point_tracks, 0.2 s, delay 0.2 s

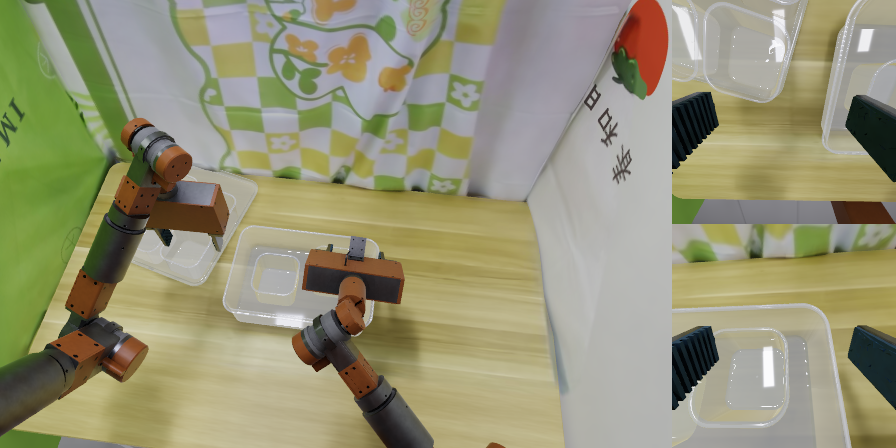R 35 59 957, 6 -22 97, 99 15 -2, 87. L -262 30 934, 1 51 86, 99 10 -7, 88. Camera 953, 0 -52 -85
0: (353.5, 276.4, 0.840)
1: (326.7, 251.3, 0.958)
2: (383.3, 259.8, 0.955)
10: (174.2, 204.2, 0.831)
11: (221.3, 243.0, 0.930)
12: (163.9, 237.3, 0.938)

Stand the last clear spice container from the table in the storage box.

0: (353.8, 269.6, 0.819)
1: (326.2, 244.9, 0.937)
2: (384.6, 253.6, 0.934)
10: (174.2, 204.1, 0.831)
11: (221.4, 243.0, 0.930)
12: (163.8, 237.2, 0.938)
